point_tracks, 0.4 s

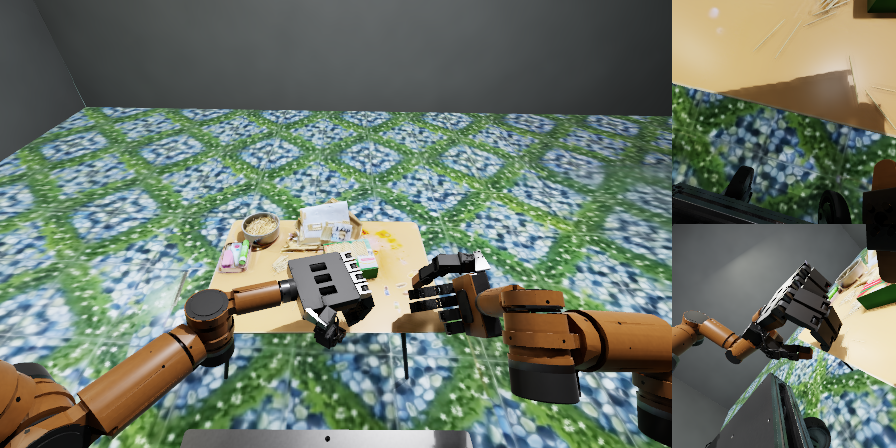R 180 157 750, -98 -4 20, -10 -78 -61, 25, tips -97 -80 143, -87 -103 147, -63 -118 143, -37 -90 43, -19 -109 35. L 25 230 733, 3 83 56, 53 -49 69, 32, tips -96 79 144, -91 108 147, -68 127 145, -37 90 42, -18 109 34. Base. Camera 701, 2 -76 -65
0: (467.1, 295.2, 0.726)
1: (412.3, 297.1, 0.764)
2: (413.2, 284.6, 0.736)
3: (-0.097, -0.080, 0.143)
4: (-0.087, -0.103, 0.147)
5: (-0.063, -0.118, 0.143)
6: (-0.037, -0.090, 0.043)
7: (-0.019, -0.109, 0.035)
10: (345.9, 286.5, 0.666)
11: (352.3, 316.4, 0.751)
12: (340.8, 332.3, 0.715)
13: (-0.096, 0.079, 0.144)
14: (-0.091, 0.108, 0.147)
15: (-0.068, 0.127, 0.145)
16: (-0.037, 0.090, 0.042)
17: (-0.018, 0.109, 0.034)
base: (0.000, 0.000, 0.000)

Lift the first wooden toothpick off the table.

0: (467.0, 295.1, 0.726)
1: (412.2, 297.0, 0.764)
2: (413.1, 284.6, 0.736)
6: (-0.038, -0.091, 0.042)
7: (-0.019, -0.109, 0.034)
10: (345.0, 285.9, 0.680)
11: (351.8, 316.6, 0.763)
12: (341.1, 331.8, 0.727)
14: (-0.091, 0.109, 0.147)
15: (-0.068, 0.127, 0.146)
16: (-0.037, 0.091, 0.043)
17: (-0.019, 0.109, 0.034)
